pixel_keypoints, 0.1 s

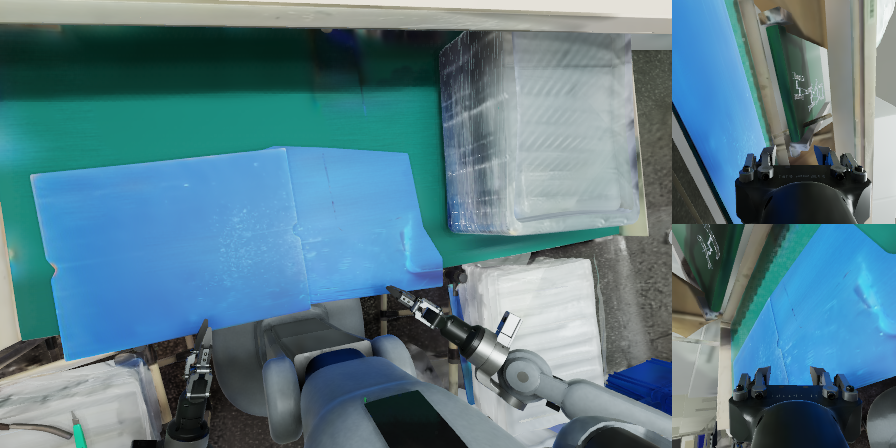R 119 136 779, -81 -51 28, 25 13 96, 53. L -238 192 680, 17 -98 2, 43 5 -90, 52. Camera 824, 27 0 -96

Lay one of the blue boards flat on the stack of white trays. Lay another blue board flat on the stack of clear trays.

R604669570560618559558618547 L378775546371687552372675544
